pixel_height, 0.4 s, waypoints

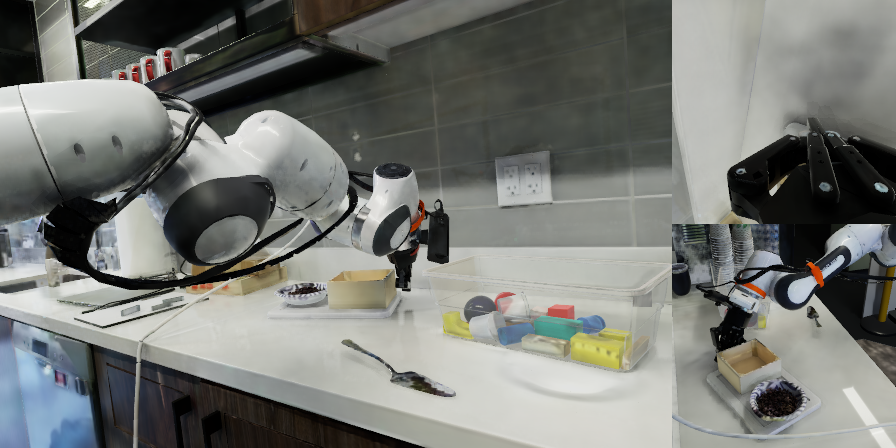R 147 231 1018, 11 79 61, -26 61 -75, 0. Camera 266, -1 6 100, 100 9 0

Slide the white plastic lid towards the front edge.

R406294017502501497499
